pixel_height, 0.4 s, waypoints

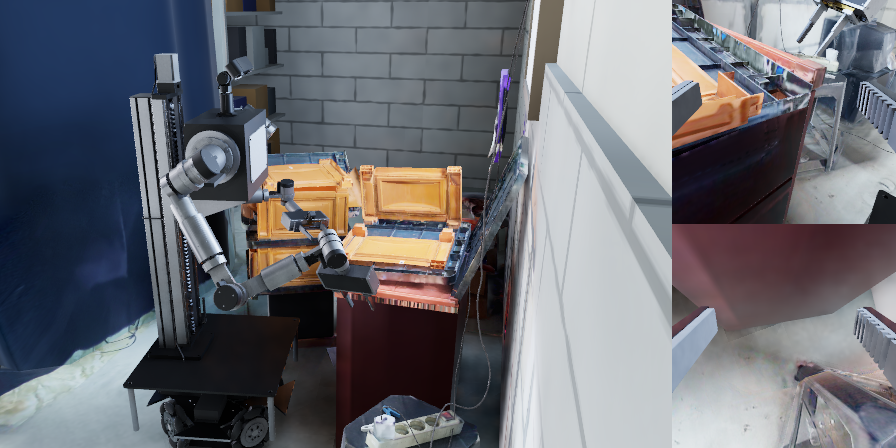R 76 821 1556, 32 85 42, 88 -10 -46, 64. L -53 757 1946, 46 14 -88, -87 -13 -47, 75. Camera 840, 0 34 94, 100 0 0

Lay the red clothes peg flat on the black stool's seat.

R355275057476465514499 L333237084553534489501
